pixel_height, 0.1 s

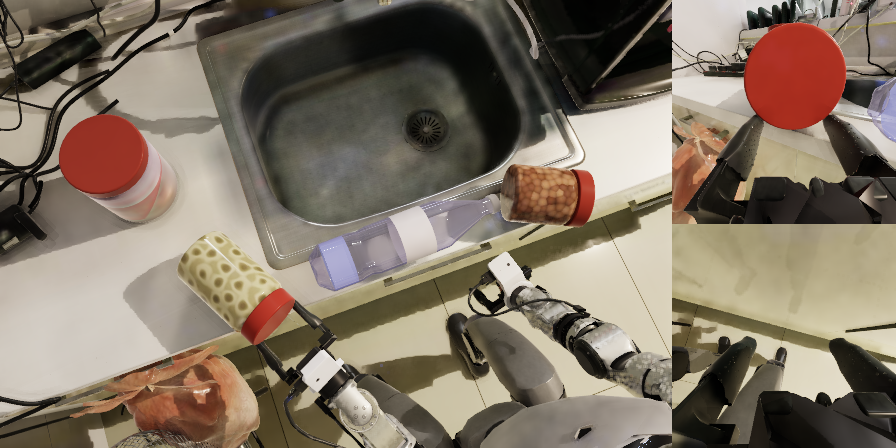R 331 1130 160, -27 85 46, 83 -4 55, 78. L -89 816 44, -70 -2 71, 71 -1 70, 67. Camera 841, 0 97 24, 100 0 0

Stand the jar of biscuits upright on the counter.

L268314066501497502496
